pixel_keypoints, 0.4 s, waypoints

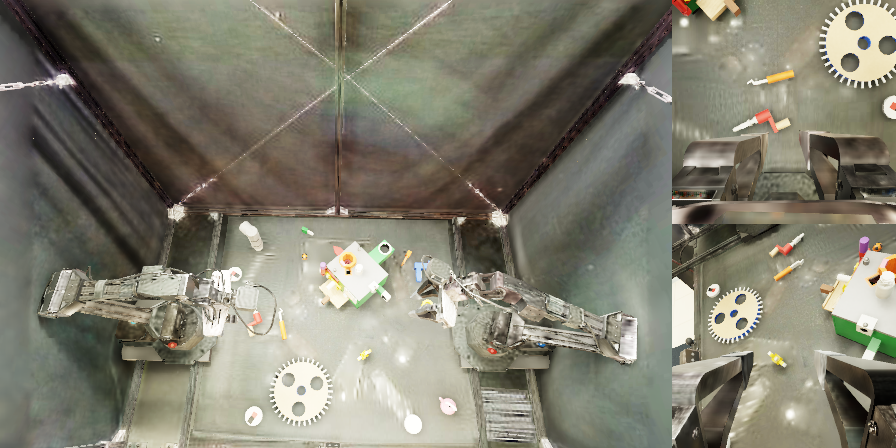R 197 207 968, -75 33 57, 24 -67 70, 46. L -255 226 975, 28 43 86, -2 89 -45, 24. Camera 1250, 1 -44 -90

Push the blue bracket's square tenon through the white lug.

R625620469596659509594617498 L375613500400642502402621498
